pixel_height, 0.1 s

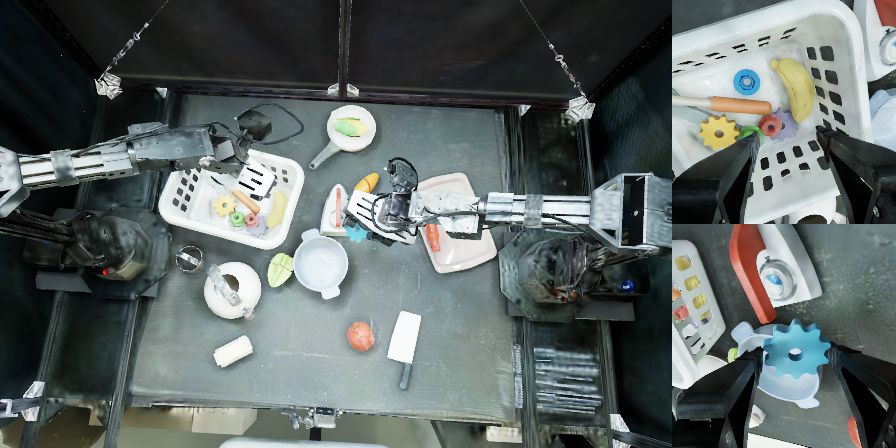R 50 856 221, -40 91 9, 84 41 -35, 51. L -164 823 299, 20 98 8, 87 -14 -48, 44. Camera 962, 0 97 26, 100 0 0

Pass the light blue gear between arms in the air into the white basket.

R352232122502499516490 L257195146506515488501
